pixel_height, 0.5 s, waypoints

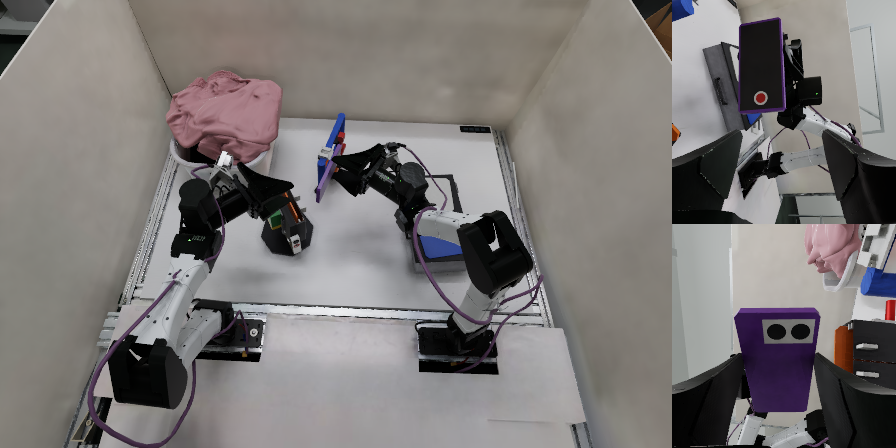R 21 722 565, -81 -9 58, -6 100 8, 68. L -102 685 461, 77 4 63, 19 -97 -17, 82. Camera 988, 2 87 48, 100 -2 0

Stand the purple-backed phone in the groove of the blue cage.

R334159297508502515484 L284192303500500500501
